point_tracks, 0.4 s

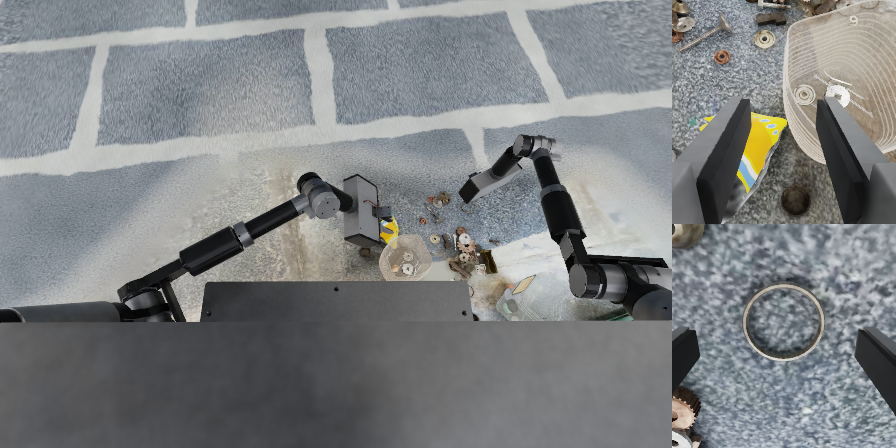R 439 -79 1028, 0 36 93, 88 -43 17, 64. L 138 4 839, 65 28 71, 1 93 -37, 26. Base. Camera 984, 0 -36 -93
0: (489.3, 181.2, 0.917)
1: (462.0, 204.9, 1.021)
2: (483.2, 193.9, 1.036)
10: (361.7, 211.7, 0.754)
11: (389.4, 233.8, 0.830)
12: (388.2, 217.5, 0.847)
base: (0.000, 0.000, 0.000)

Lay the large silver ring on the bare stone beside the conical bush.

0: (503.8, 181.5, 0.838)
1: (472.6, 206.9, 0.943)
2: (495.3, 195.0, 0.957)
